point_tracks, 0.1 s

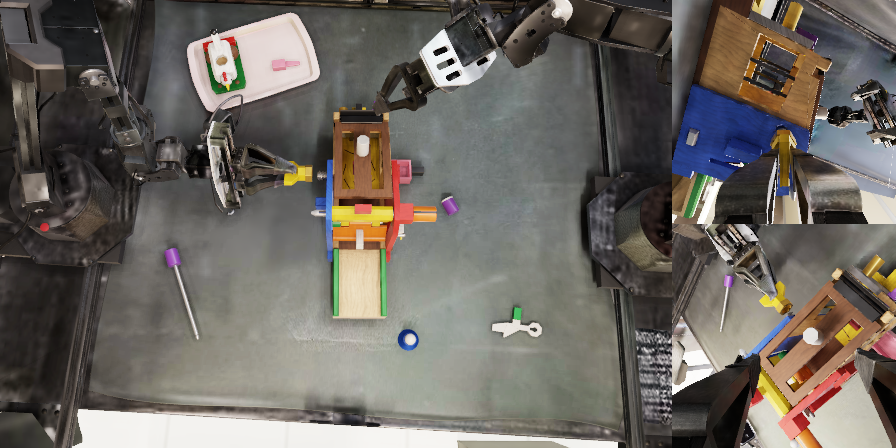R 76 -161 667, -64 23 73, 62 -41 67, 62. L -71 -78 795, 100 3 -6, -3 -63 -78, 7. Camera 863, 0 -25 -97
0: (475.6, 51.5, 0.579)
1: (377.8, 104.6, 0.639)
2: (413.3, 88.4, 0.694)
10: (210.5, 170.6, 0.802)
11: (288.0, 165.8, 0.784)
12: (289.9, 178.6, 0.805)

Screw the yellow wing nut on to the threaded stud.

0: (475.6, 51.6, 0.579)
1: (377.7, 104.8, 0.639)
2: (413.5, 88.5, 0.695)
10: (211.5, 173.4, 0.803)
11: (289.3, 171.0, 0.788)
12: (290.5, 180.3, 0.803)
